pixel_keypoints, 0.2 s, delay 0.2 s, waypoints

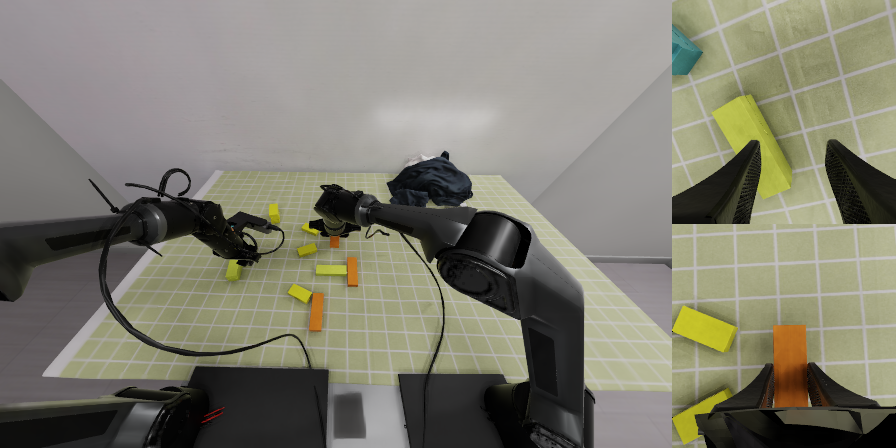R -2 27 599, 1 31 95, 100 5 -2, 28. L -257 93 520, -6 50 86, 94 33 -13, 44. Camera 504, 1 -68 -73

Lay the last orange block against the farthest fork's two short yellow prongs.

R490491497489510497495511498 L377524493413551508387546494
